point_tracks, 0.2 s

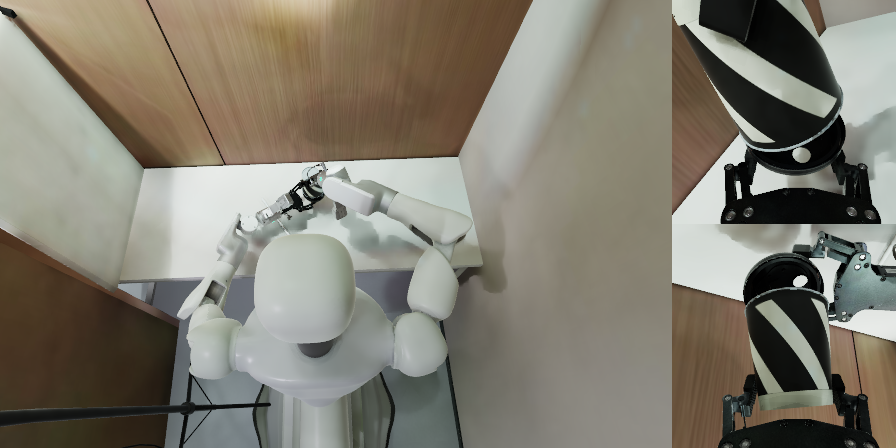R -82 -163 1219, -38 -17 91, -84 49 -25, 68. L -106 -113 1334, 80 -47 38, 51 86 -2, 68. Camera 1230, 0 -45 -89
0: (324.3, 179.3, 1.110)
1: (323.0, 171.8, 1.230)
2: (301.7, 183.2, 1.208)
10: (281.4, 208.6, 1.289)
11: (314.2, 204.4, 1.333)
12: (302.5, 184.6, 1.335)

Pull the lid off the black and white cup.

0: (325.3, 178.5, 1.111)
1: (323.8, 171.1, 1.231)
2: (303.2, 182.0, 1.210)
10: (281.7, 209.5, 1.294)
11: (311.9, 200.9, 1.338)
12: (305.4, 190.2, 1.340)
